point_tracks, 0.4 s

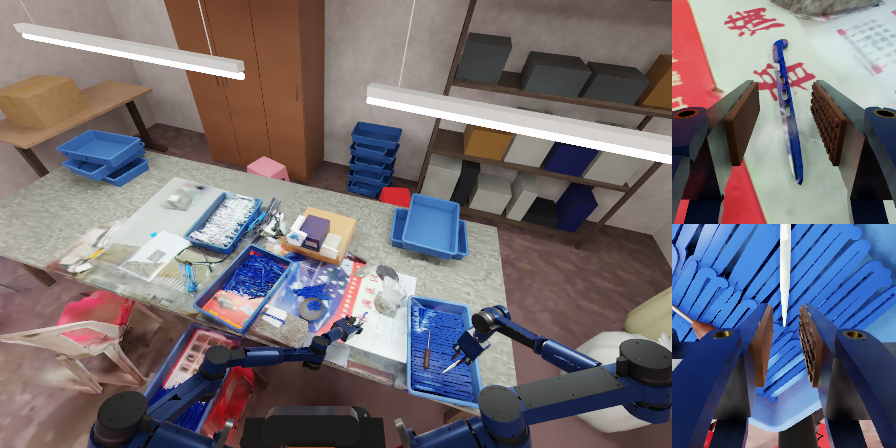R 479 536 1143, -15 75 65, 50 62 -60, 17. L 102 456 1348, 49 6 87, 74 50 -45, 34. Camera 1298, 3 -71 -71
0: (470.9, 345.5, 1.065)
1: (453.7, 355.6, 1.154)
2: (460.8, 364.2, 1.132)
10: (346.0, 328.5, 1.244)
11: (362.4, 325.7, 1.336)
12: (353.5, 318.1, 1.360)

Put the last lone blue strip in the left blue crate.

0: (471.0, 345.5, 1.065)
1: (453.8, 355.7, 1.154)
2: (460.7, 364.1, 1.132)
10: (346.2, 328.9, 1.245)
11: (362.5, 326.0, 1.337)
12: (353.6, 318.5, 1.362)
